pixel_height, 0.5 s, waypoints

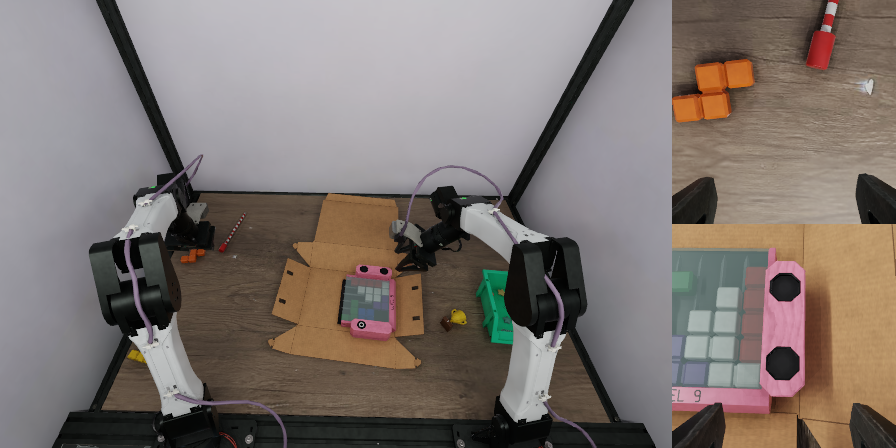R 180 701 524, -62 78 4, 8 2 100, 55. L -363 705 561, 0 97 26, 100 -1 3, 62. Camera 804, 1 73 68, 100 -1 0

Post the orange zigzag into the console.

R400259103500500500501 L182245095497470500505
